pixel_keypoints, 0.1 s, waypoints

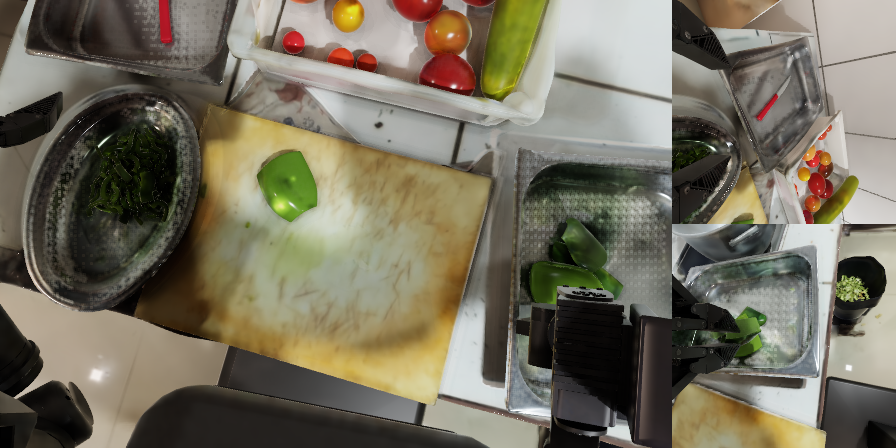R 265 110 638, 33 3 94, -94 -7 33, 14. L -367 -188 685, 50 -53 69, 80 59 -12, 103. Camera 770, 0 -19 -98

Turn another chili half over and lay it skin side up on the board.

R709651466689629490664625476
